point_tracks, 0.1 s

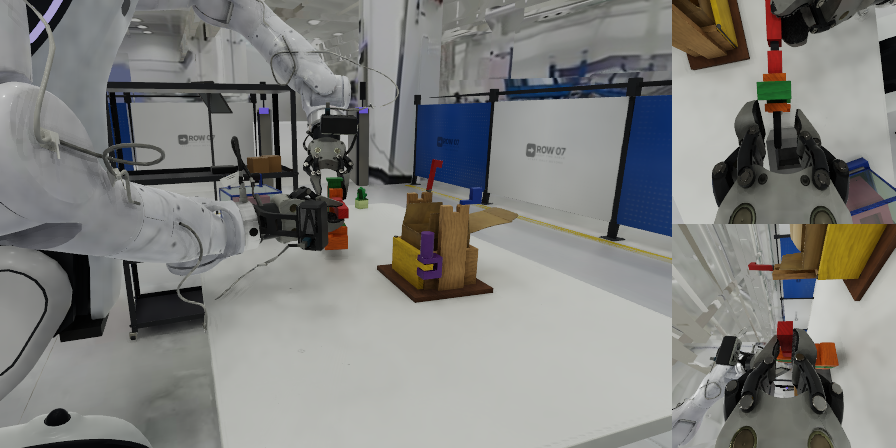R 1 -23 744, 87 -16 47, 2 95 30, 18. L -8 -60 860, 2 92 -40, -99 -3 -10, 39. Camera 267, 0 -97 -24
0: (270.0, 221.7, 0.688)
1: (336.1, 199.7, 0.739)
2: (336.5, 221.0, 0.750)
10: (331.4, 142.0, 0.908)
11: (317.0, 193.0, 0.857)
12: (347.1, 194.0, 0.863)

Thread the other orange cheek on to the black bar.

0: (271.6, 221.8, 0.645)
1: (341.9, 203.7, 0.698)
2: (342.1, 215.8, 0.704)
10: (329.7, 128.3, 0.931)
11: (317.5, 177.2, 0.879)
12: (347.1, 177.8, 0.887)
